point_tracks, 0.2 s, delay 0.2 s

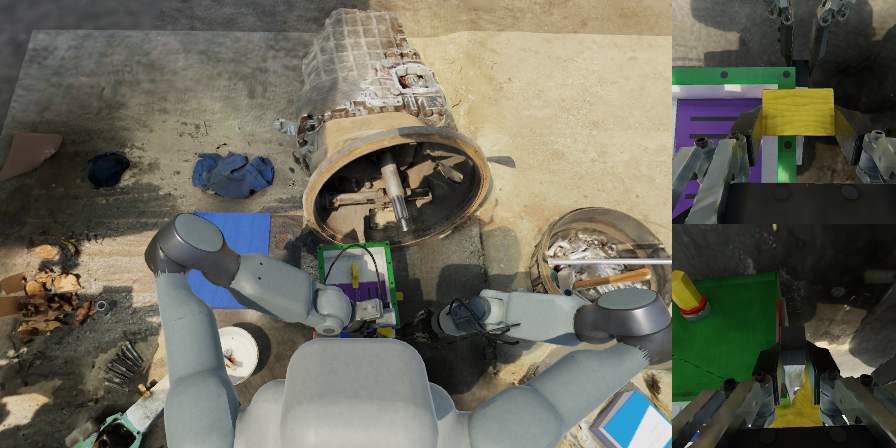R 182 294 1439, -61 32 72, 3 92 -38, 19. L 129 273 1395, 49 29 82, 9 92 -38, 52. Camera 1583, -1 -38 -93
0: (436.3, 324.4, 1.352)
1: (402.6, 325.2, 1.447)
2: (403.8, 339.9, 1.432)
10: (364.9, 321.7, 1.296)
11: (386.9, 341.8, 1.381)
12: (383.5, 314.5, 1.408)

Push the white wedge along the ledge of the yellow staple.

0: (430.5, 325.0, 1.348)
1: (396.6, 329.6, 1.437)
2: (397.2, 337.0, 1.429)
10: (363.5, 322.4, 1.299)
11: (383.9, 334.6, 1.393)
12: (382.4, 322.9, 1.405)
